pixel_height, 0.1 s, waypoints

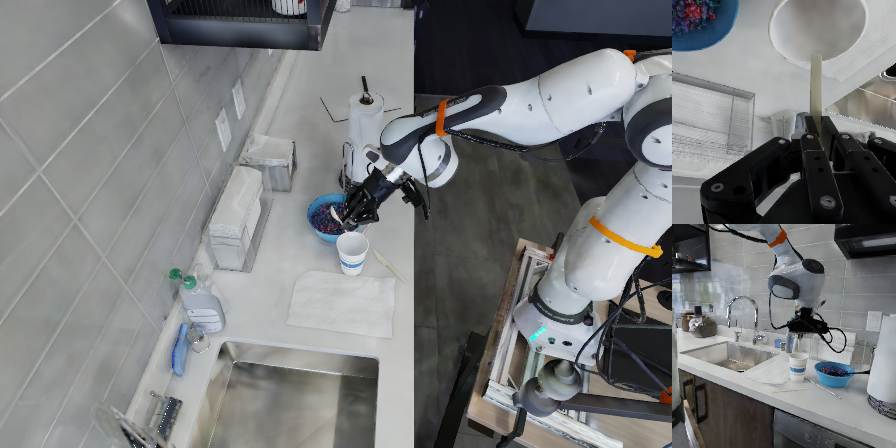R 22 783 676, -61 75 -26, 37 -2 -93, 10. Camera 1157, 0 76 65, 100 0 0

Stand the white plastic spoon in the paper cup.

R348223374500500500490
